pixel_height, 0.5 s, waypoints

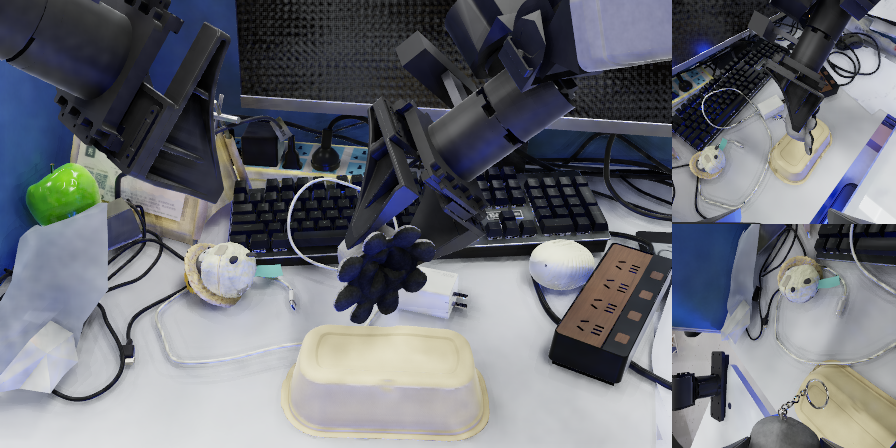R 37 392 584, -74 67 5, 65 68 34, 57. L -108 275 513, 63 63 46, 59 0 -81, 74. Camera 541, 0 53 85, 100 0 0

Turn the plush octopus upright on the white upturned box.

R384213182574479532494 L180168266500500500500
